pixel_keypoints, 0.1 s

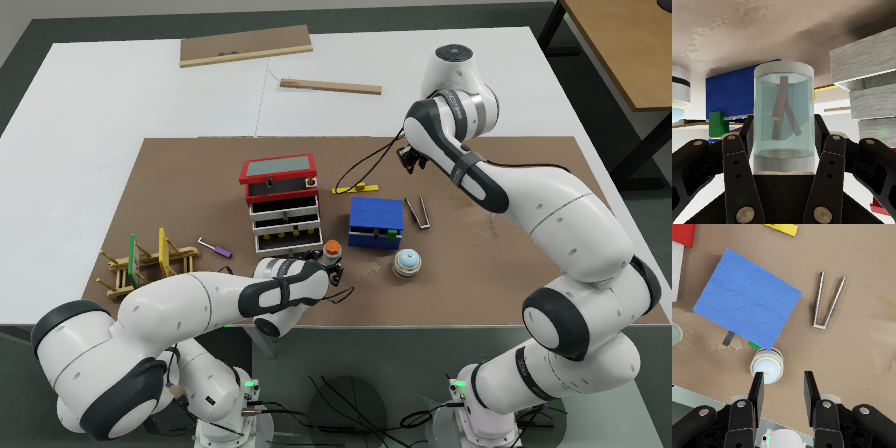R 214 -153 988, -1 48 88, 91 -36 21, 35. L -15 98 1123, 42 -40 81, -86 -46 21, 54. Camera 1130, -1 -51 -86

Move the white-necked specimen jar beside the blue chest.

R589368500569421499589409501 L489586504503549497512558504
